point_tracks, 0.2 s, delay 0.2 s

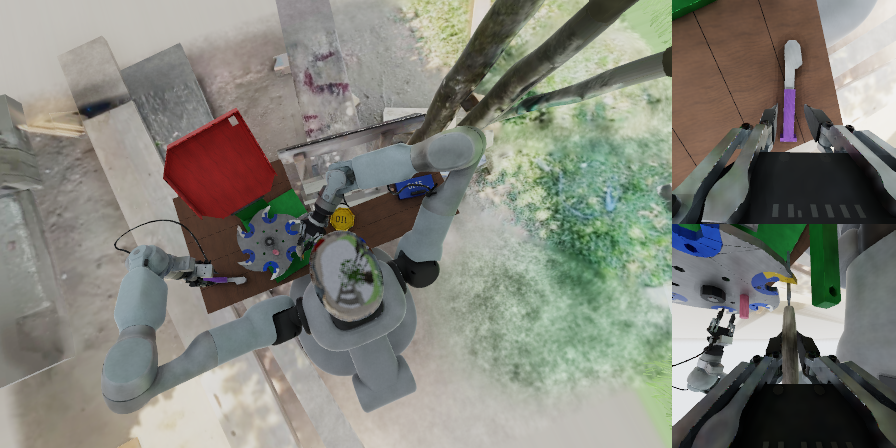R -123 95 1009, -47 81 35, 84 53 -11, 18. L -460 207 1122, 29 33 90, 3 94 -35, 35. Camera 1626, 0 -18 -98
0: (315.9, 223.3, 0.967)
1: (295.8, 248.5, 1.011)
2: (304.9, 254.5, 1.007)
10: (193.0, 272.5, 1.014)
11: (215.0, 285.5, 1.112)
12: (216.7, 271.0, 1.131)

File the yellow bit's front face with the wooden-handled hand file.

0: (316.4, 223.6, 0.970)
1: (298.7, 250.1, 1.015)
2: (303.5, 253.3, 1.012)
10: (193.0, 272.5, 1.014)
11: (214.9, 285.6, 1.112)
12: (216.7, 270.9, 1.132)
